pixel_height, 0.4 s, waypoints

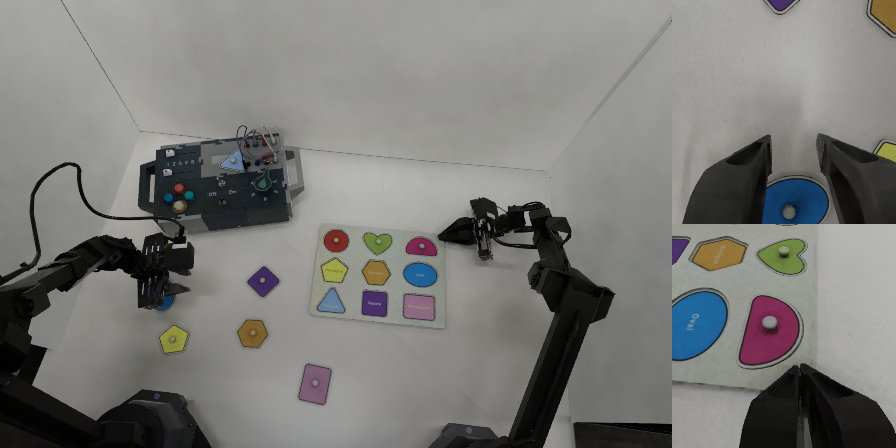R 278 918 416, -86 52 0, 1 1 100, 0. L -323 854 279, 37 93 6, 9 3 -100, 30. Camera 934, 1 90 44, 100 -1 0

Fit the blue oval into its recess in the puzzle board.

R443237016499500499500 L150293053496501500501
